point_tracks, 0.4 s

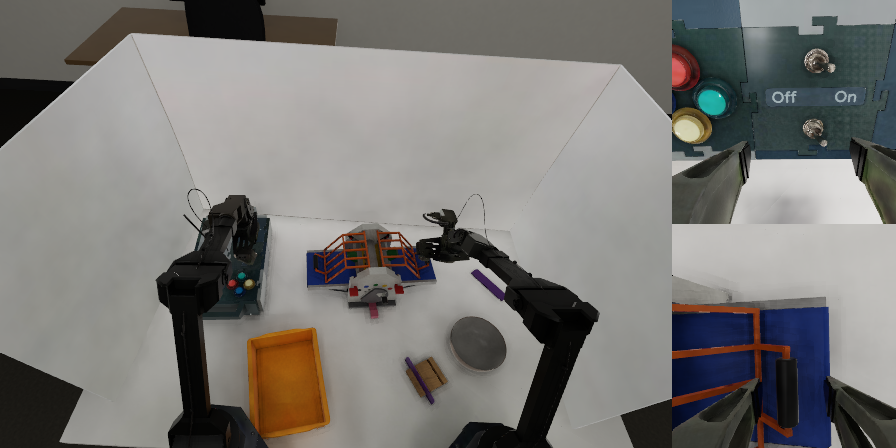R 276 100 1041, -25 30 92, 97 10 23, 40. L -248 82 1025, -1 64 76, -3 -76 64, 66. Camera 980, 3 -62 -78
0: (449.9, 247.9, 0.931)
1: (418.8, 256.6, 1.035)
2: (437.0, 258.2, 1.048)
10: (244.4, 225.6, 0.934)
11: (253.9, 240.0, 1.053)
12: (250.2, 263.8, 0.998)

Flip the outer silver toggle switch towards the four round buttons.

0: (448.7, 247.8, 0.933)
1: (417.7, 256.6, 1.037)
2: (435.8, 258.2, 1.051)
10: (245.3, 228.8, 0.941)
11: (254.6, 243.9, 1.059)
12: (250.6, 267.3, 1.002)
